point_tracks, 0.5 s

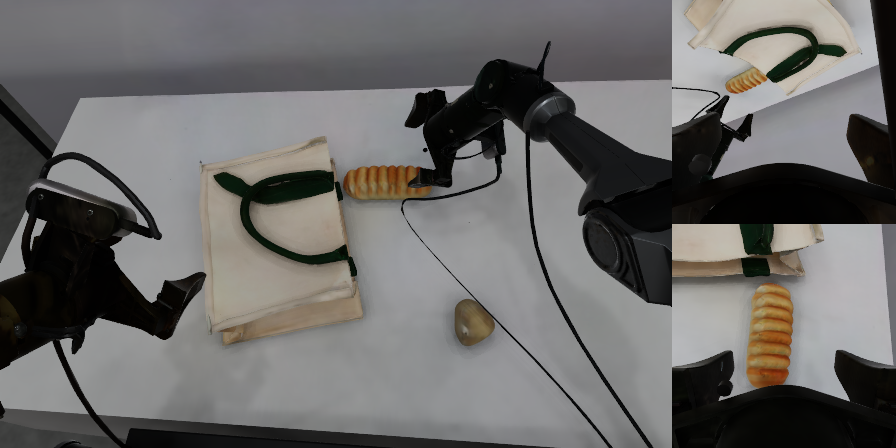R 131 -117 794, -38 24 89, -1 -97 26, 99. L -188 35 497, 34 -22 91, -86 -47 20, 99. Camera 733, -13 -51 -85
0: (460.3, 121.1, 0.686)
1: (418.0, 187.2, 0.779)
2: (414.2, 119.7, 0.809)
10: (50.9, 301.2, 0.388)
11: (108.8, 230.6, 0.509)
12: (199.7, 287.1, 0.485)

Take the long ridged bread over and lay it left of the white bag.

0: (454.2, 124.2, 0.699)
1: (414.0, 191.1, 0.787)
2: (410.3, 125.6, 0.823)
10: (51.0, 301.2, 0.388)
11: (108.9, 230.5, 0.509)
12: (199.8, 287.1, 0.485)
